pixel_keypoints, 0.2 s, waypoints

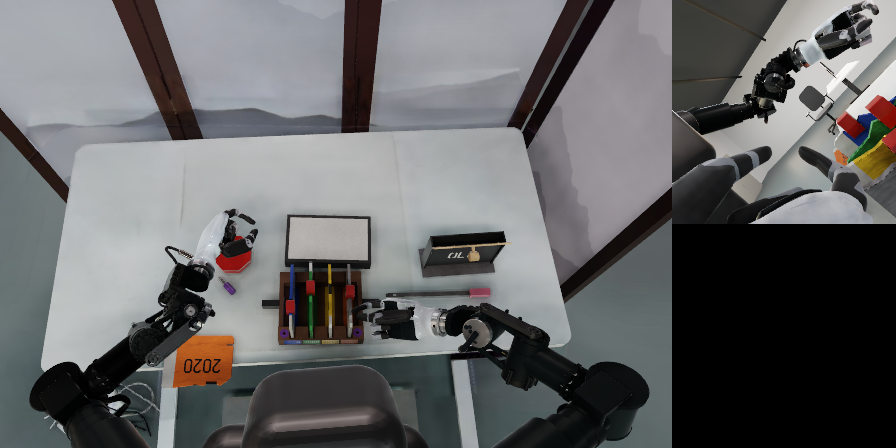R 42 177 1119, -96 -6 -26, -25 -22 94, 23, tips -30 132 183, -35 171 192, -34 130 137, -57 132 135, -75 133 133. L -170 5 1182, 86 -18 47, -34 -90 28, 12, tips 46 133 179, 52 162 187, 48 129 136, 70 131 131, 89 132 128. Camera 1275, 2 -43 -90

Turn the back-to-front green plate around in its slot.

R574614508520629516515615509t500501500i500500500 L364520500417492501421516499t500500500i500499500l500500500
